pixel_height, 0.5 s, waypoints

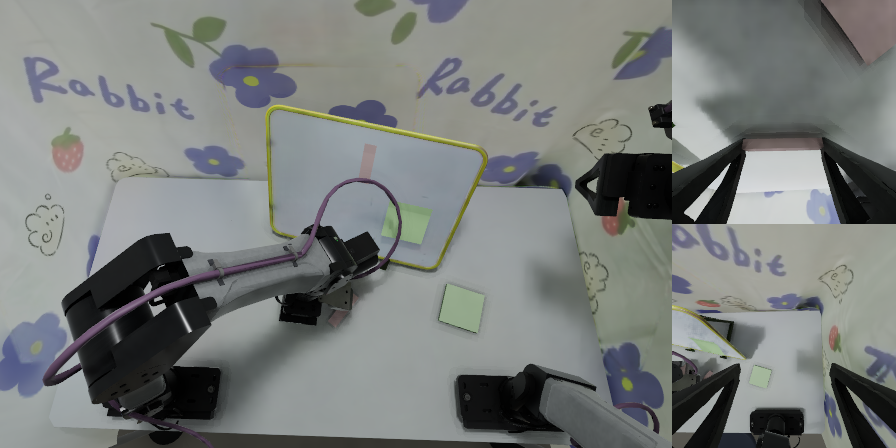R 358 393 200, 0 88 48, 100 2 -5, 90. L -86 690 117, -31 95 0, -9 -3 -100, 75. Camera 708, -1 93 36, 100 1 0

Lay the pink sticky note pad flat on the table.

L289293017502501508494
